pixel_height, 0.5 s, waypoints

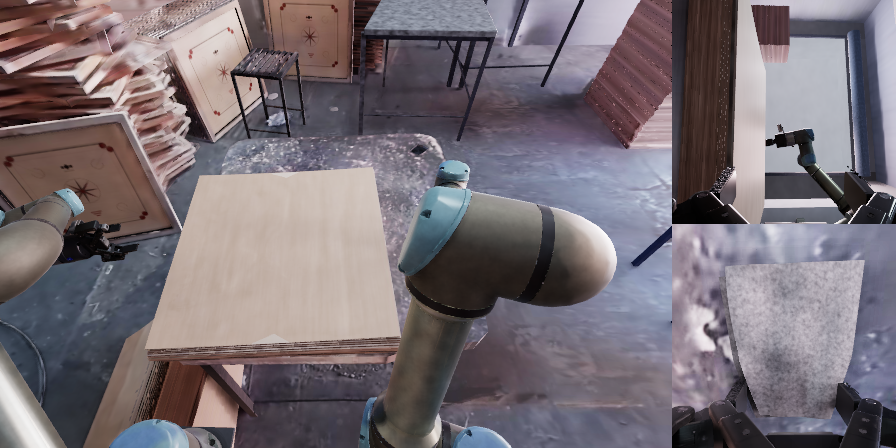R 273 871 582, 0 98 -18, 100 -1 -8, 73. L -593 748 587, 98 -3 21, -3 -100 -1, 88. Camera 895, -2 77 64, 100 2 0

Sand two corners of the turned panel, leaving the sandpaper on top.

R428245135498528501488 L129237147500500500501
